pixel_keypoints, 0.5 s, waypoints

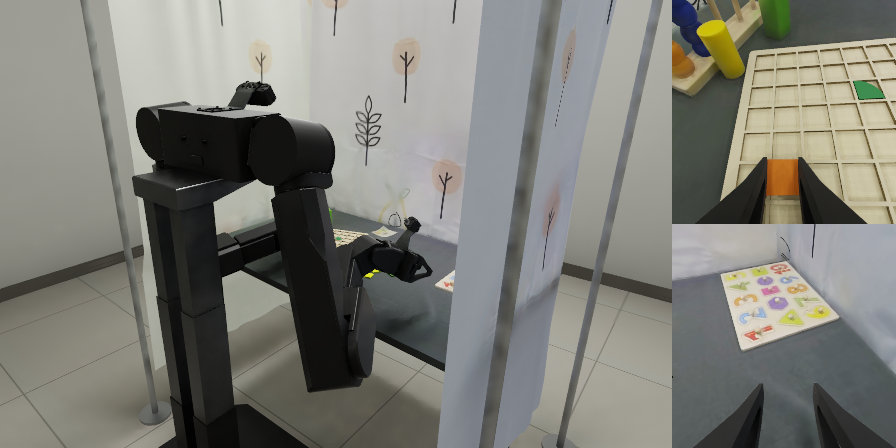R 209 108 1091, 79 28 54, 46 31 -83, 37. L -102 49 1514, 24 27 93, 93 22 -30, 23. Camera 589, 0 -94 -34

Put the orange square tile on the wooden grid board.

R550549500578559503594575497 L458509499475527499466524497
